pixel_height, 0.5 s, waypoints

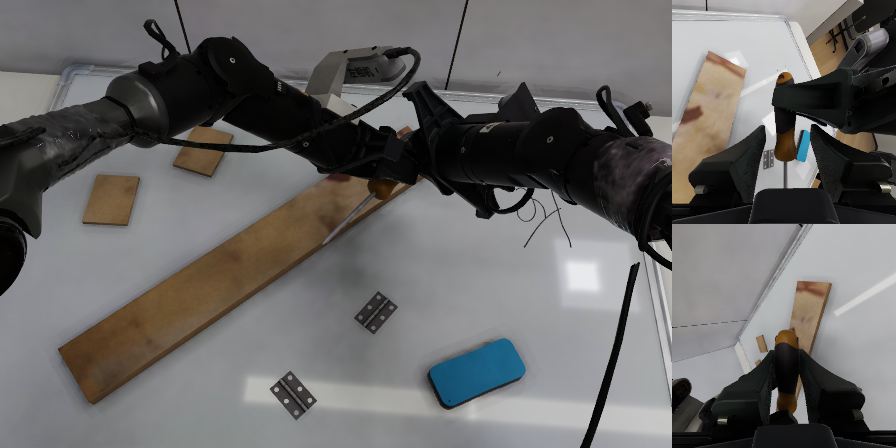R 93 538 399, -42 72 55, 55 69 -48, 28. L 59 530 368, 74 67 3, 59 -63 -51, 55. Camera 704, 0 87 49, 100 0 0

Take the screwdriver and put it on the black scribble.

R417151165500500500472 L370163189500500500501
